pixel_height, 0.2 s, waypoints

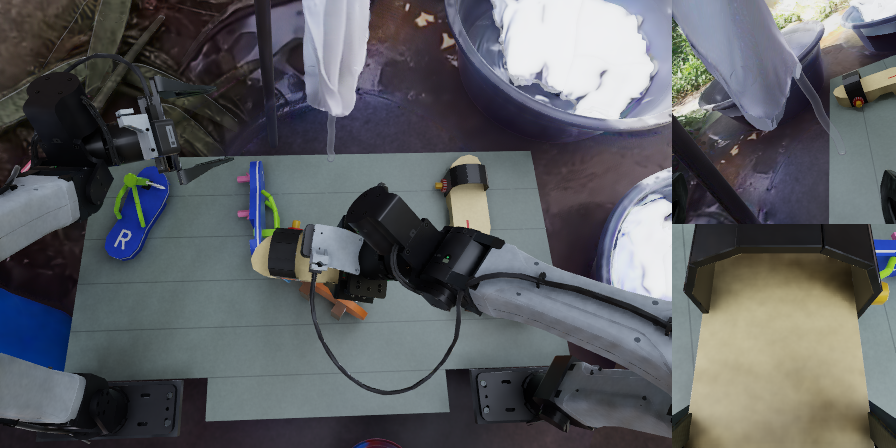R 12 644 152, -57 81 16, 11 -12 99, 70. L -160 544 326, 95 12 30, 21 48 -85, 98. Camera 883, 2 95 31, 100 -2 0

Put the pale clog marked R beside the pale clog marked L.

R354250264506504506459 L215125339500500500501
